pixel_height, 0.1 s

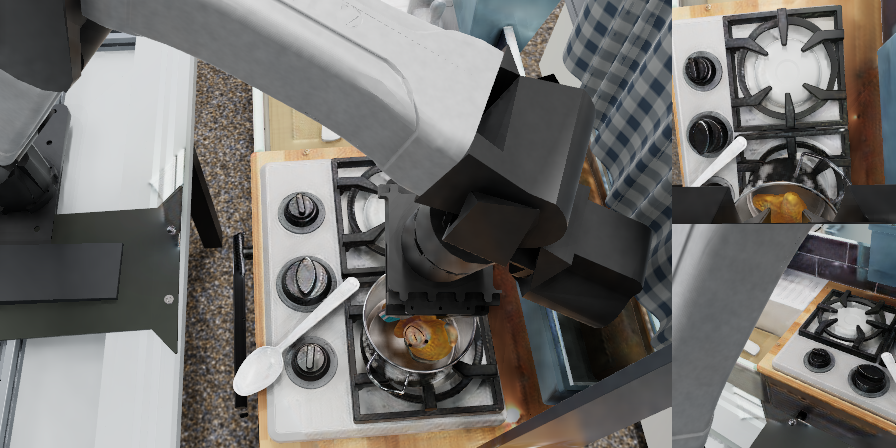R 73 518 185, -5 96 29, 100 5 1, 22. Camera 745, 1 89 46, 100 -1 0

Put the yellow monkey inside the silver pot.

R415322215500499499478
